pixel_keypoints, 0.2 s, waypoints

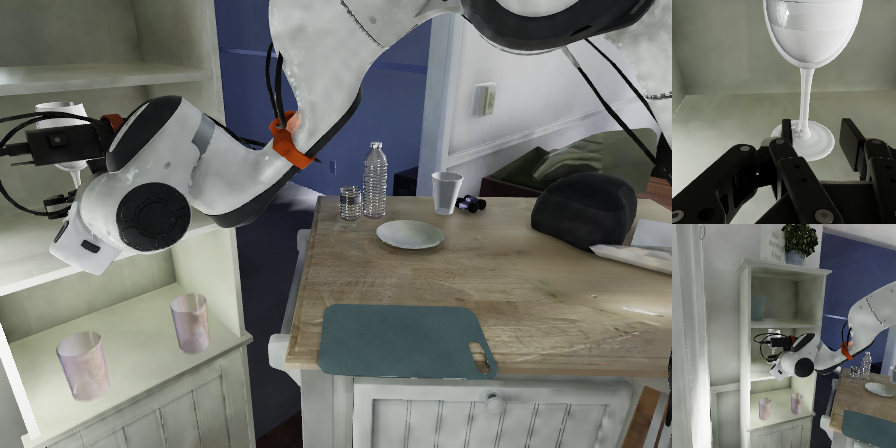R -388 -45 707, -62 -11 78, 78 -24 58, 40. Camera 496, 0 -92 -40

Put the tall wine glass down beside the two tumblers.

R267453516232452516270442511
